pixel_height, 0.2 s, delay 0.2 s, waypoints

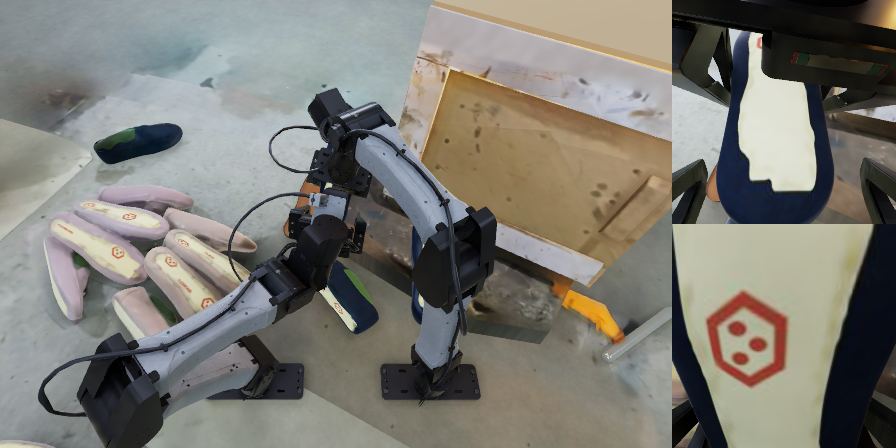R 11 629 527, -11 94 32, 96 18 -19, 75. L 3 633 456, 19 33 92, 98 1 -20, 98. Camera 849, 1 83 56, 100 -2 0

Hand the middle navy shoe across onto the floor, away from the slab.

R337185226502500501460 L334208208500501501500
